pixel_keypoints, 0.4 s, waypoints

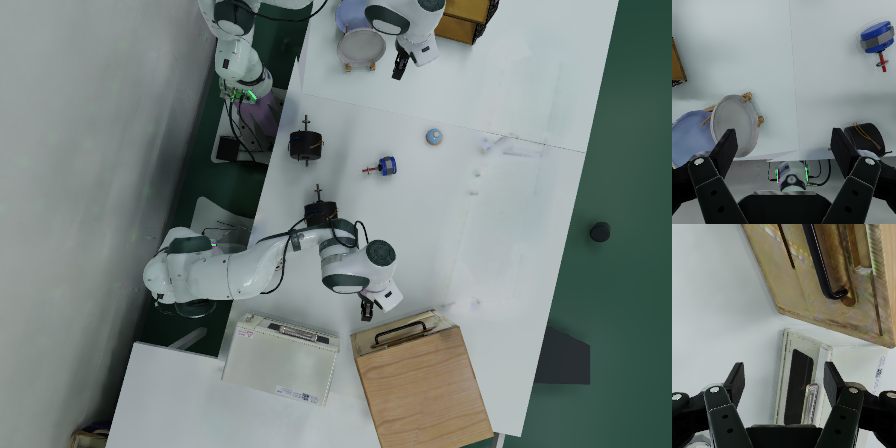R 89 242 1198, -4 52 85, -11 85 -52, 67. L 195 -494 1215, -4 2 100, -30 95 -4, 87. Camera 1554, 0 -5 -100

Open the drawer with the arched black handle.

R551592563553625530557645525 L572232500558286500568233500
